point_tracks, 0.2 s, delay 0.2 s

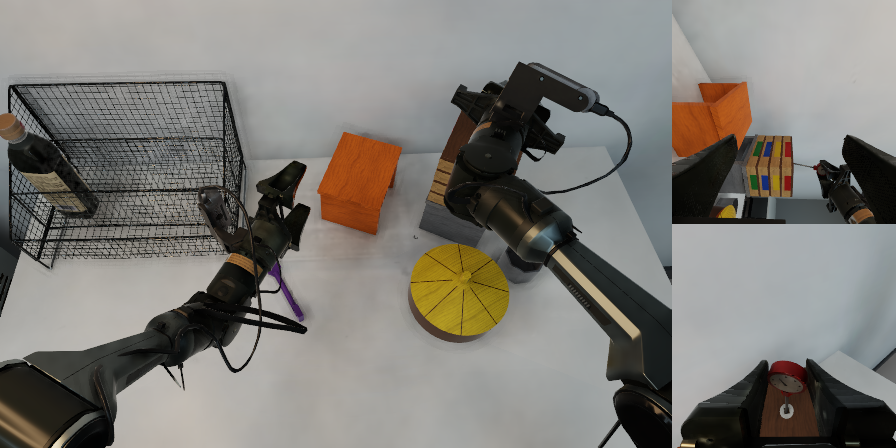R 248 -175 639, 44 -58 69, 86 49 -14, 37. L -56 -48 695, 46 -76 46, 1 -51 -86, 99. Camera 792, 0 -50 -87
0: (499.5, 136.1, 0.557)
1: (498.1, 87.1, 0.643)
2: (535.9, 105.8, 0.635)
10: (255.0, 255.9, 0.640)
11: (295.7, 167.4, 0.644)
12: (300.5, 213.3, 0.747)

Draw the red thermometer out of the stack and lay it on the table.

0: (554.4, 126.1, 0.499)
1: (559.0, 83.8, 0.584)
2: (573.3, 91.8, 0.582)
10: (255.0, 255.9, 0.640)
11: (295.6, 167.3, 0.644)
12: (300.6, 213.5, 0.747)
